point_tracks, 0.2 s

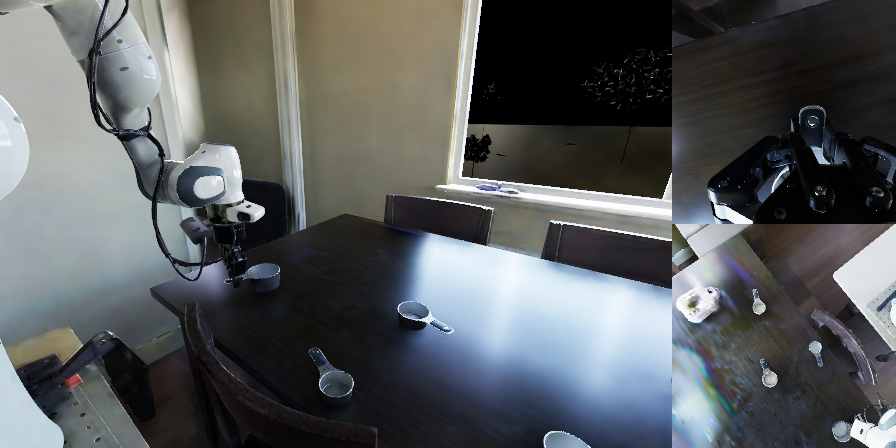R -261 146 845, 1 94 33, -57 -26 78, 26. Camera 478, -1 -94 -33
0: (230.1, 237.1, 0.806)
1: (238.5, 283.7, 0.827)
2: (232.6, 276.7, 0.863)

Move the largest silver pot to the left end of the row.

0: (231.0, 237.7, 0.809)
1: (237.8, 281.9, 0.841)
2: (235.3, 278.9, 0.856)
